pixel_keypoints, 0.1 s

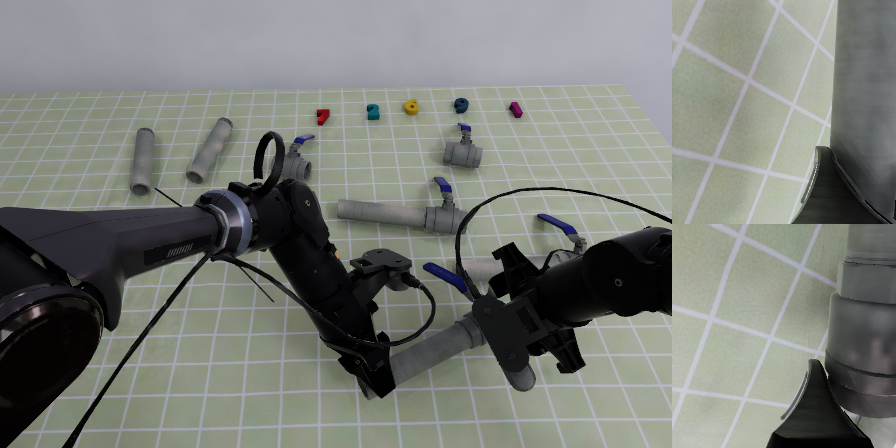R 206 113 533, -16 33 93, -42 -87 24, 43. L 46 171 488, 45 83 32, 34 16 -92, 32. Camera 551, -2 -62 -78

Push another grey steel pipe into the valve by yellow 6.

R726614510673665511653609505 L497609493550741522535712498
